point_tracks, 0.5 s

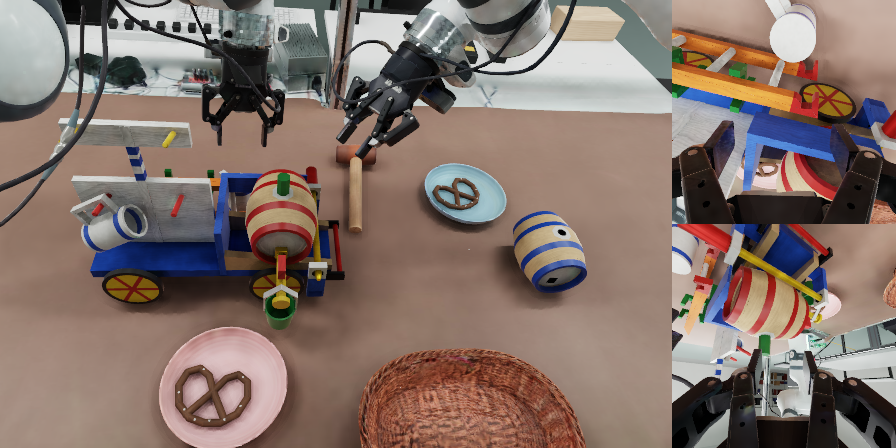R 28 -130 725, -62 77 14, 67 62 -42, 40. L -172 -149 823, -15 86 49, 93 -4 36, 74. Camera 745, 10 -66 -75
0: (400.5, 83.8, 0.707)
1: (340.7, 134.1, 0.737)
2: (366.0, 154.1, 0.712)
10: (246.0, 77.0, 0.764)
11: (267.7, 143.9, 0.840)
12: (216.6, 142.6, 0.806)

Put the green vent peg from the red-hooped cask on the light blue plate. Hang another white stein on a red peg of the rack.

0: (370.7, 94.0, 0.692)
1: (306.8, 138.9, 0.722)
2: (327.6, 160.9, 0.694)
10: (236.9, 88.2, 0.845)
11: (265.0, 149.4, 0.902)
12: (217.3, 151.9, 0.879)
